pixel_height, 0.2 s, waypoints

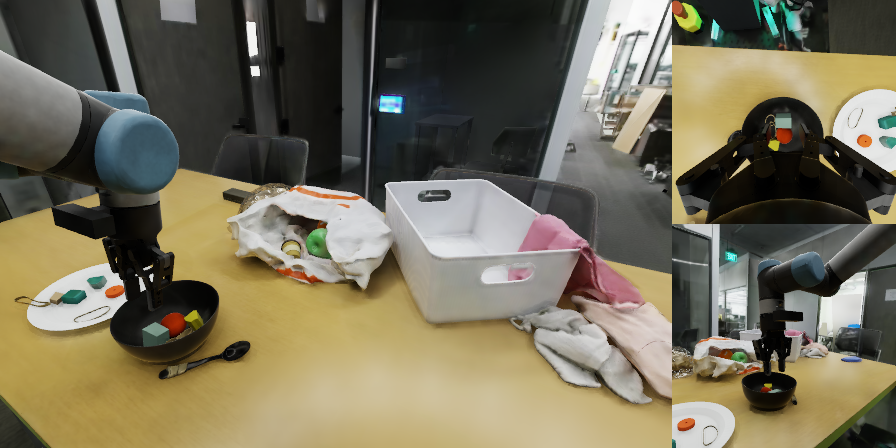R -311 337 427, -7 99 -13, -89 0 45, 45. Camera 454, 0 44 90, 100 0 0

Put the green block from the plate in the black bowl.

R140275153500500500540
